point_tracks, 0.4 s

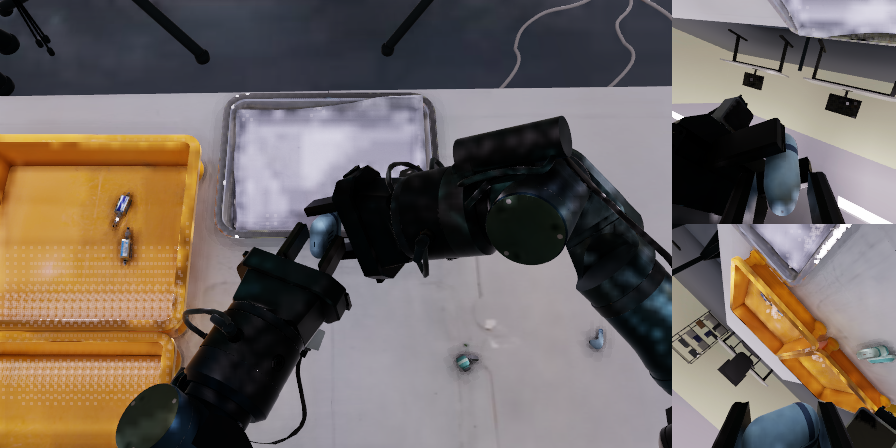R -8 6 666, -79 12 60, 37 87 32, 47. L -20 21 644, 45 -74 49, -88 -28 38, 36. Camera 860, 0 -39 -92
0: (422.6, 216.4, 0.593)
1: (317.0, 203.3, 0.655)
2: (339.5, 255.2, 0.676)
10: (260.2, 336.4, 0.585)
11: (295.0, 236.2, 0.655)
12: (340.1, 251.3, 0.634)

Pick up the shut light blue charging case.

0: (422.6, 216.6, 0.593)
1: (324.6, 220.9, 0.662)
2: (332.2, 238.5, 0.669)
10: (262.9, 332.9, 0.588)
11: (297.2, 233.4, 0.658)
12: (341.9, 248.2, 0.636)
